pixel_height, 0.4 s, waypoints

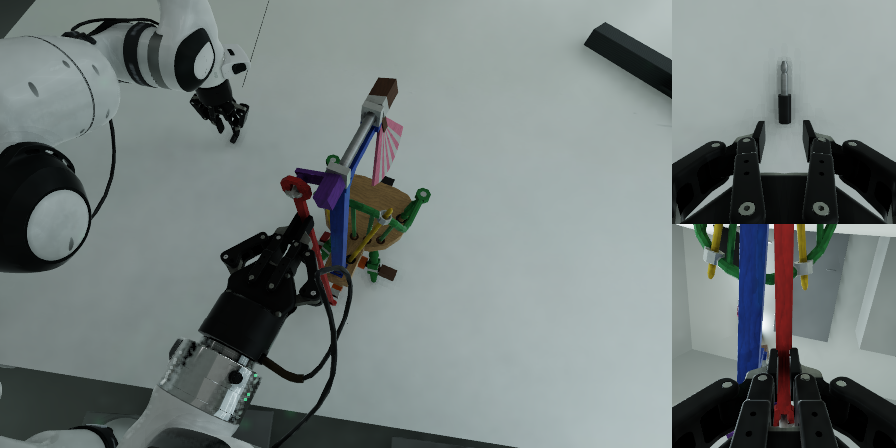R -38 402 201, 42 5 91, -90 12 41, 11. L -261 708 619, 0 100 -1, 96 0 -27, 39. Camera 756, 1 89 45, 100 -1 0

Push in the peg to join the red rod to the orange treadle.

R302225354500500500489 L231134031501500500499
